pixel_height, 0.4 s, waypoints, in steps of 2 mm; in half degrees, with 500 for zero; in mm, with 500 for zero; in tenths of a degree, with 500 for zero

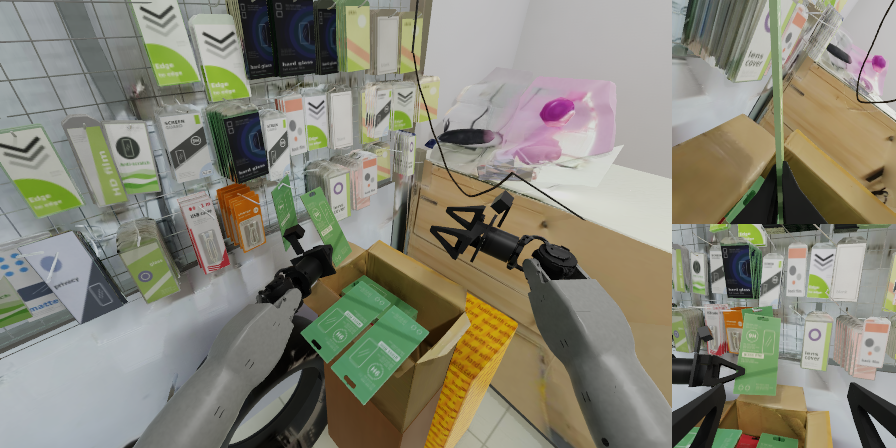R 230 354 562, -80 -14 59, 59 0 80, 89. L -27 471 620, 42 12 90, 79 -54 -30, 3. Base. Camera 1737, -1 54 84, 100 2 0

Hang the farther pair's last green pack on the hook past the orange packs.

R444221691500500500499 L321248635523495520497 B500500500
